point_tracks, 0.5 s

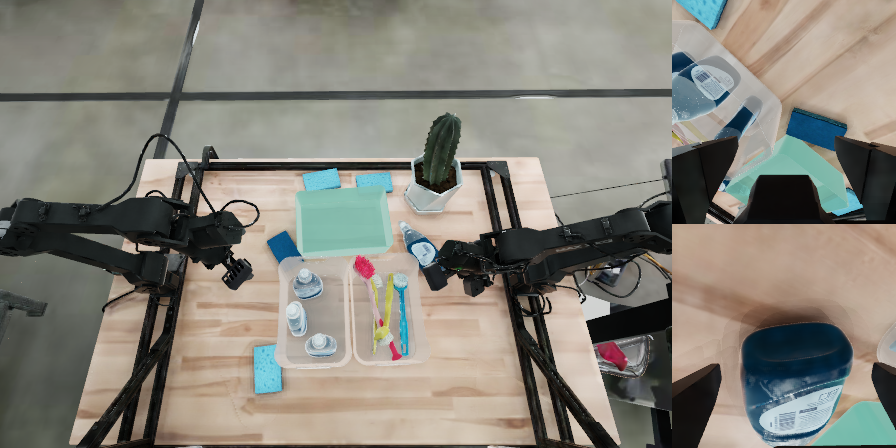R 265 106 925, -34 18 92, -85 37 -38, 79. L -213 91 794, 36 40 84, -67 -52 53, 79. Camera 928, -1 -42 -91
0: (471.7, 261.2, 0.814)
1: (453.6, 257.5, 0.944)
2: (424.9, 273.4, 0.906)
10: (202.3, 246.5, 0.693)
11: (227.8, 252.7, 0.821)
12: (251.5, 278.8, 0.768)

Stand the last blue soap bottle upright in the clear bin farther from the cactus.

0: (465.9, 264.1, 0.833)
1: (444.8, 262.5, 0.957)
2: (425.7, 273.3, 0.932)
10: (202.4, 246.5, 0.693)
11: (227.8, 252.6, 0.821)
12: (251.6, 279.0, 0.768)
